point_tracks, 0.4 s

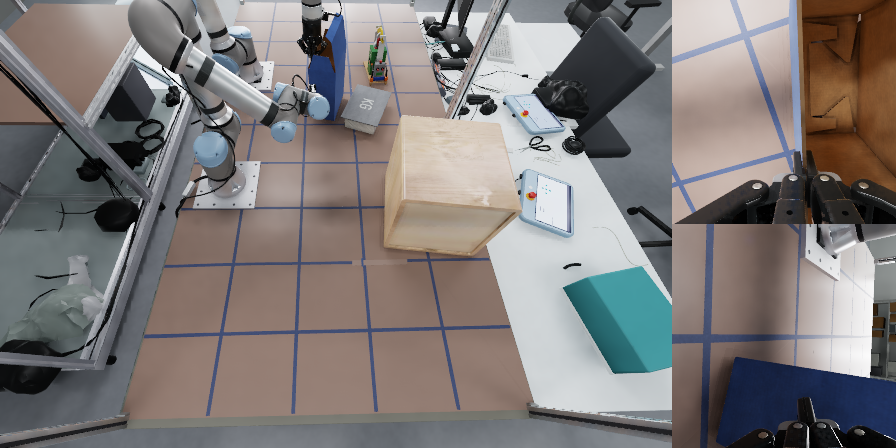R -101 -540 1237, -14 -47 87, -6 -87 -49, 0. L -101 -710 1243, -4 52 86, 96 26 -11, 4. Camera 993, 2 -49 -87
0: (314.9, 102.4, 1.133)
1: (313.1, 102.1, 1.242)
2: (312.6, 97.1, 1.232)
10: (312.0, 31.0, 1.141)
11: (315.5, 61.7, 1.242)
12: (310.3, 60.6, 1.244)

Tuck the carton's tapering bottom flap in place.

0: (315.0, 102.4, 1.133)
1: (313.1, 102.1, 1.242)
2: (312.6, 97.1, 1.232)
10: (312.2, 33.2, 1.148)
11: (315.2, 63.4, 1.249)
12: (310.8, 62.5, 1.251)
